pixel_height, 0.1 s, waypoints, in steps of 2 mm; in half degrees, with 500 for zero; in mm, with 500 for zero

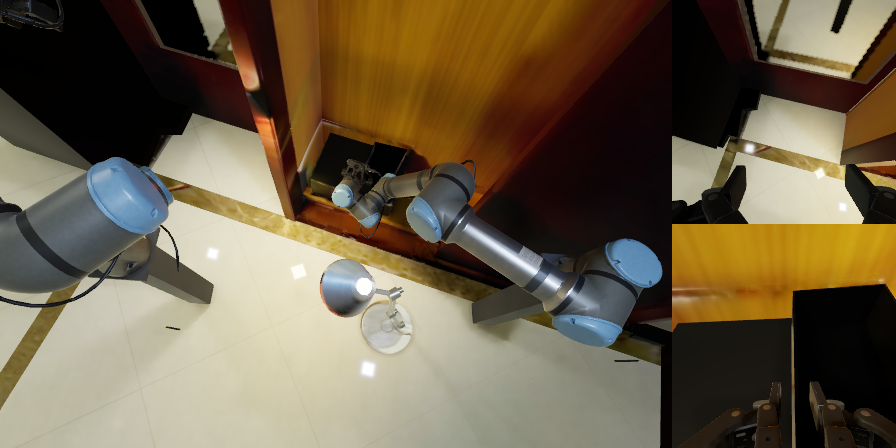R 126 1327 772, 31 62 72, 92 -1 -39, 29. L -631 564 683, 4 87 49, 100 -1 -8, 88. Camera 1545, 1 93 37, 100 -1 0

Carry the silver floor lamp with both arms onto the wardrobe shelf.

R362171109501501501519
